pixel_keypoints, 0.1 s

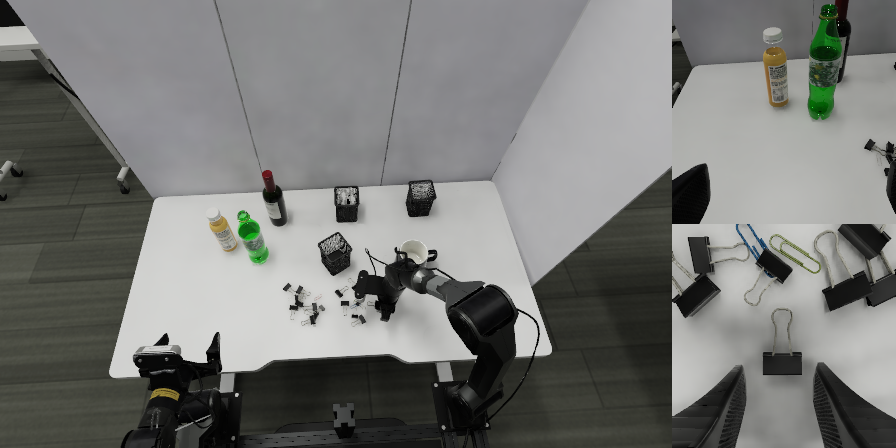R 129 223 1045, -12 51 85, 19 -83 53, 38. L -302 241 766, -3 -51 86, 100 -1 3, 99. Camera 1040, -2 -53 -85

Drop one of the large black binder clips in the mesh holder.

R554597515543631516545607511 L335750500
